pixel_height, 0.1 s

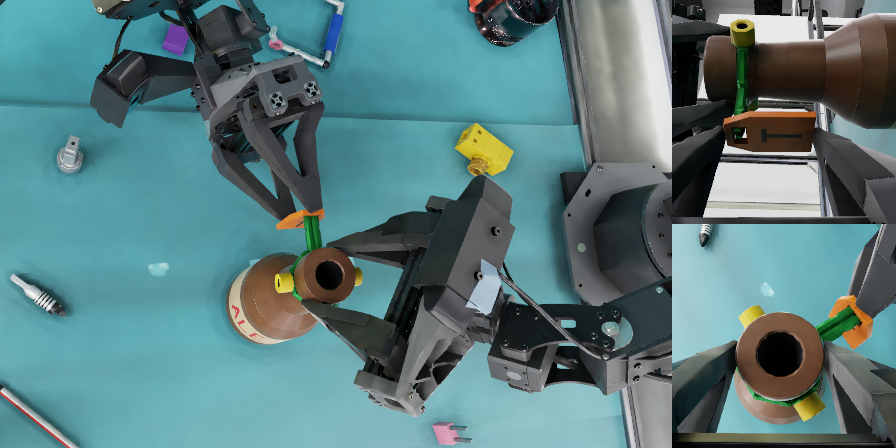R 209 533 94, -65 70 29, 42 0 91, 43. L 193 567 157, 40 -1 -92, -1 100 -2, 47. Camera 696, 36 90 23, 93 -37 0

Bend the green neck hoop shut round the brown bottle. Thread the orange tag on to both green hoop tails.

R329277164500500500457 L296210130500500501455
